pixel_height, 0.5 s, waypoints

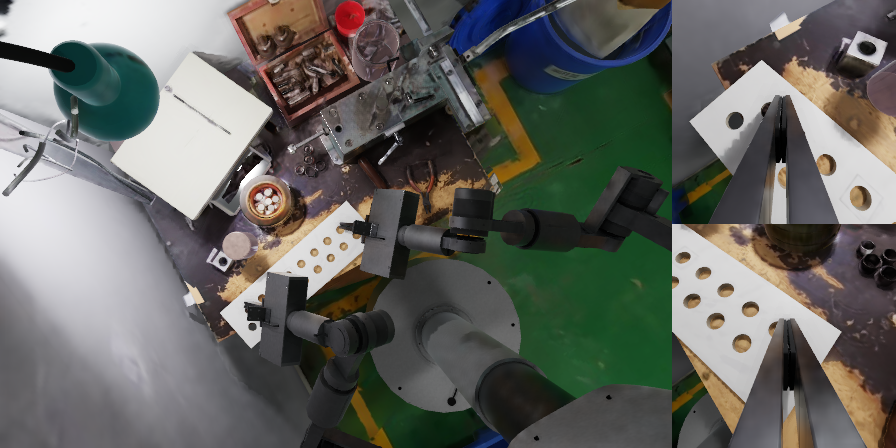R 21 997 29, -61 78 12, 18 -1 98, 0. L -184 995 -140, -61 79 6, 9 0 100, 0. Camera 1025, 0 100 3, 100 0 0

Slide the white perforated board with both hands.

R347227021500500499500 L253304022500501500500
